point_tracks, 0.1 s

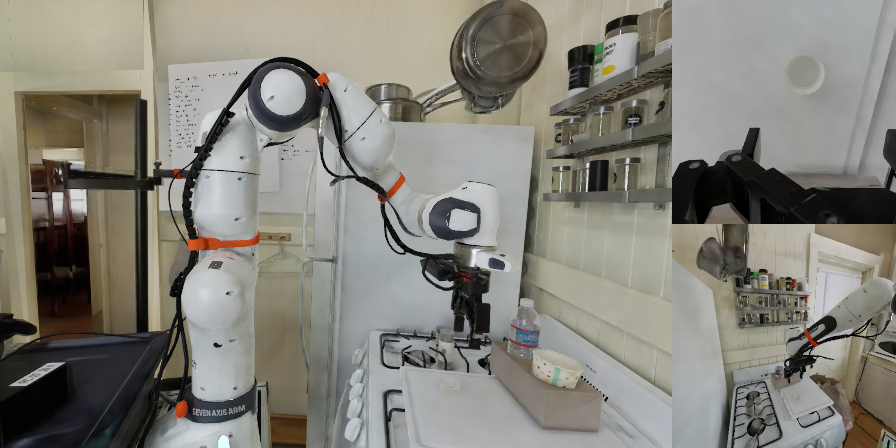R 289 259 736, -6 100 7, 1 -6 100, 87. Camera 491, 4 -100 -9
0: (470.7, 287.3, 0.729)
1: (475.7, 351.1, 0.683)
2: (457.3, 331.0, 0.790)

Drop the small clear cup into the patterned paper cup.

0: (455.4, 308.1, 0.722)
1: (460.5, 373.8, 0.679)
2: (443.5, 349.7, 0.786)
